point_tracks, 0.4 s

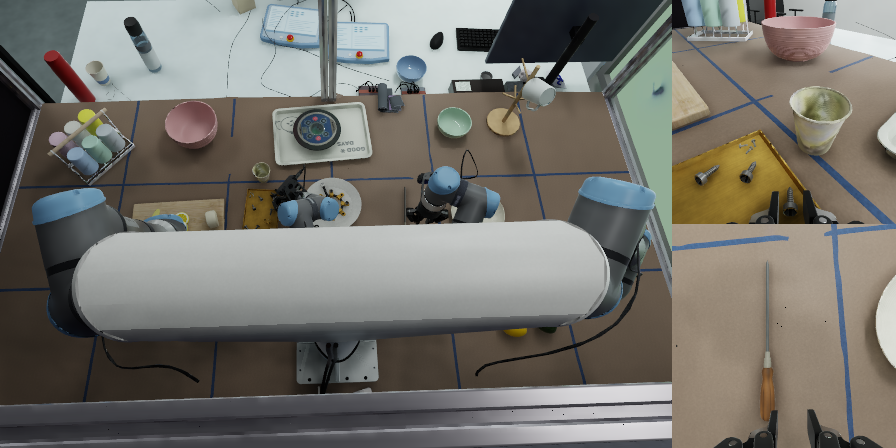R 290 -5 1403, -1 37 93, 100 5 -1, 30. L -227 -111 1571, -67 -22 71, 58 -76 31, 24. Camera 1438, 1 -37 -93
0: (430.0, 207.9, 1.292)
1: (414.7, 222.0, 1.403)
2: (429.5, 222.8, 1.403)
10: (294.8, 200.0, 1.486)
11: (279.4, 190.2, 1.578)
12: (272.1, 198.8, 1.565)

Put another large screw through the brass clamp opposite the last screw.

0: (430.0, 207.9, 1.292)
1: (414.8, 222.0, 1.403)
2: (429.5, 222.8, 1.403)
10: (294.8, 200.0, 1.486)
11: (277.4, 192.6, 1.575)
12: (274.1, 196.5, 1.569)
